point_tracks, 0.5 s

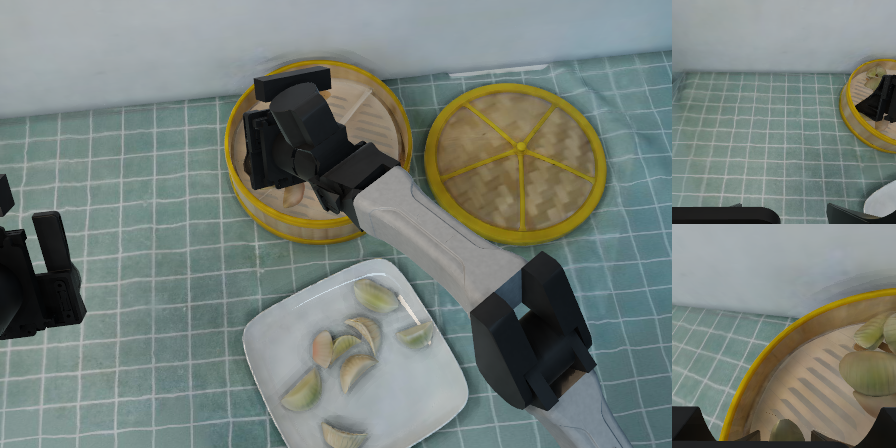R -100 -81 977, -54 -30 79, 84 -27 47, 44. L -286 59 674, -8 -39 92, 99 -12 3, 73. Camera 910, 0 -40 -92
0: (307.3, 187.9, 0.882)
1: (242.8, 170.5, 0.962)
2: (283.7, 160.0, 0.992)
10: (-11.1, 357.2, 0.564)
11: (84.7, 280.1, 0.676)
12: (-14.1, 292.5, 0.673)

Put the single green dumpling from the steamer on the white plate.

0: (307.3, 189.8, 0.886)
1: (246.9, 171.7, 0.969)
2: (281.4, 163.0, 0.994)
10: (-11.0, 357.3, 0.564)
11: (84.8, 280.2, 0.676)
12: (-13.9, 292.6, 0.673)
